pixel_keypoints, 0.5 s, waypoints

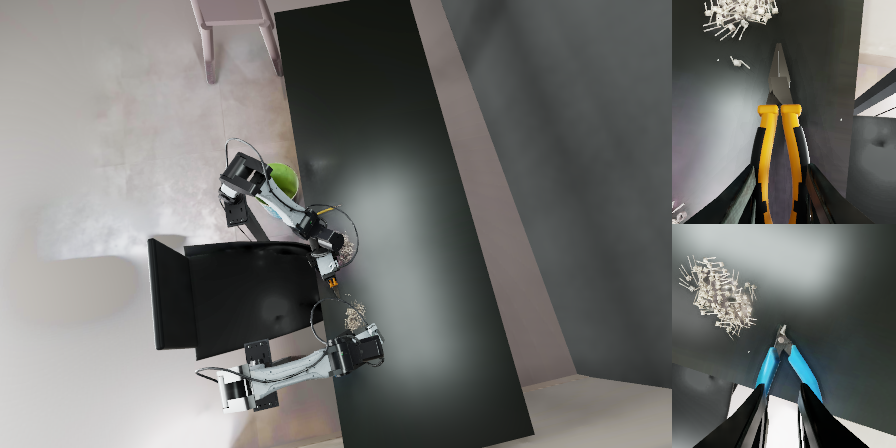R 52 370 1172, 18 17 97, 52 82 -24, 21. L -24 167 1341, 24 79 56, -92 36 -12, 32. Camera 1360, 1 -29 -96

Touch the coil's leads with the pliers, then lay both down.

R510693489512672491522694489 L486541507491582508496579506
